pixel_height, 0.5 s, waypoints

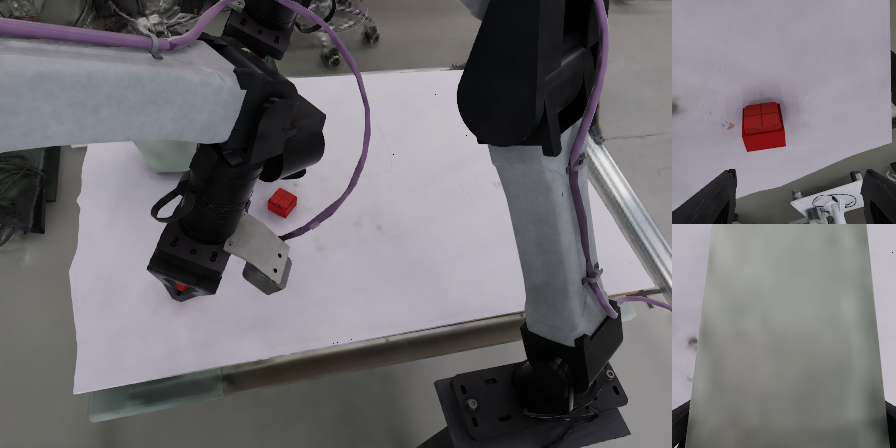R -74 386 486, -38 93 2, 11 2 99, 81. L -109 482 257, -30 95 -10, -16 -16 -97, 62. Camera 569, 9 82 56, 99 -11 0

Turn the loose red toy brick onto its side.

R241069184500500500481 L197254094520498520501
